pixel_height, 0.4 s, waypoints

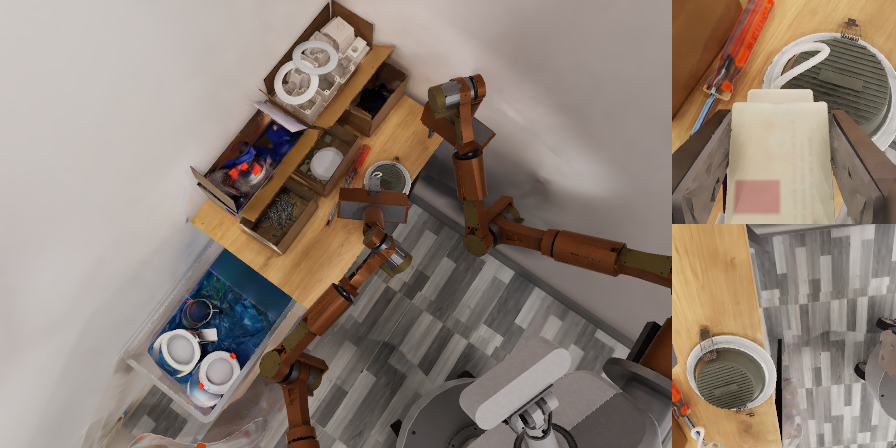R 256 1142 471, 1 100 0, 75 -1 -66, 84. L 80 1206 384, 5 79 61, 100 1 -9, 32. Camera 1295, -1 97 24, 100 1 0

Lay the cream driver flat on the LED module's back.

R447146153 L389171075500511499468
